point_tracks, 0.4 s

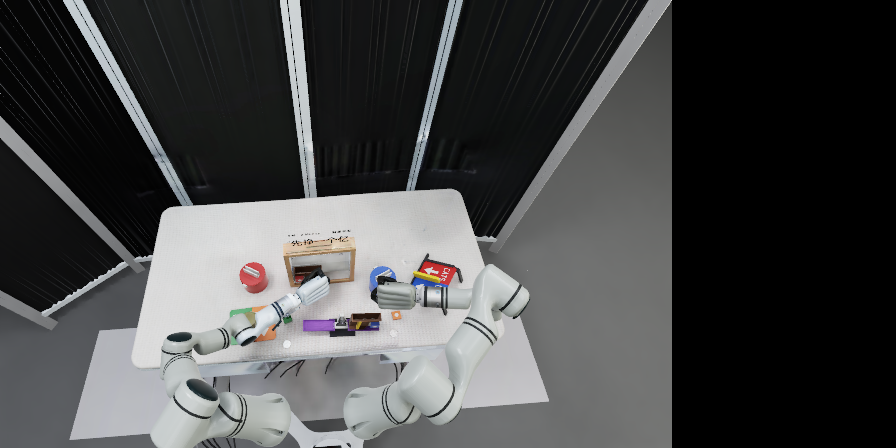R 142 189 1154, -15 1 99, -96 23 -15, 21, tips -15 98 108, -32 118 133, -29 87 77, -41 86 60, -60 81 54. L -73 173 1294, -8 -21 97, 99 -11 6, 7, tips 14 97 104, 40 106 133, 36 84 80, 49 85 63, 64 81 53. Camera 1233, -1 -55 -83
0: (395.1, 293.1, 1.036)
1: (389.5, 284.8, 1.157)
2: (376.7, 288.3, 1.151)
3: (-0.015, 0.098, 0.108)
4: (-0.032, 0.118, 0.133)
5: (-0.029, 0.087, 0.077)
6: (-0.041, 0.086, 0.060)
7: (-0.060, 0.081, 0.054)
10: (315.7, 288.1, 1.177)
11: (318.5, 274.5, 1.295)
12: (310.6, 275.4, 1.293)
13: (0.014, 0.097, 0.104)
14: (0.040, 0.106, 0.133)
15: (0.036, 0.084, 0.080)
16: (0.049, 0.085, 0.063)
17: (0.064, 0.081, 0.053)

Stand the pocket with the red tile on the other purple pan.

0: (395.0, 293.2, 1.035)
1: (390.3, 284.7, 1.157)
2: (375.9, 288.5, 1.151)
3: (-0.015, 0.098, 0.107)
4: (-0.032, 0.117, 0.133)
7: (-0.060, 0.081, 0.055)
10: (315.7, 294.5, 1.162)
11: (317.4, 280.3, 1.280)
12: (311.5, 281.0, 1.279)
